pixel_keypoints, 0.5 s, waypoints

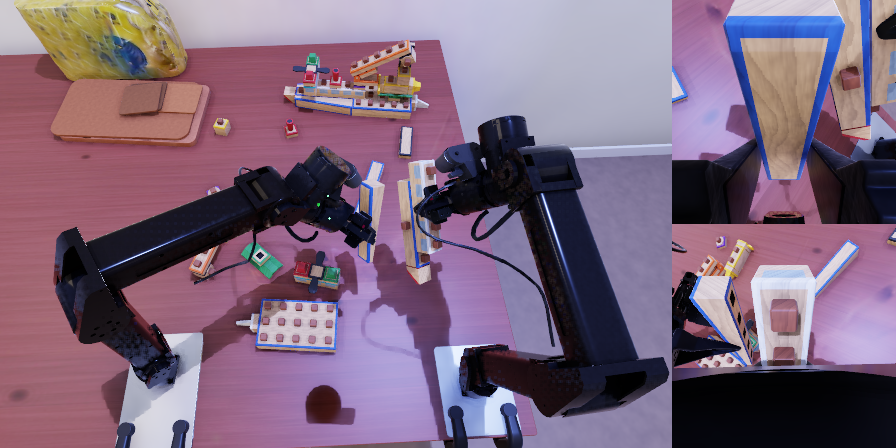R 156 -28 707, -50 16 85, 82 -23 53, 31. L 53 10 745, 65 25 72, 59 43 -68, 31. Camera 851, 0 -47 -88

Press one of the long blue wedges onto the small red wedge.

R644452499585477511593474487 L494491466550523461542519437
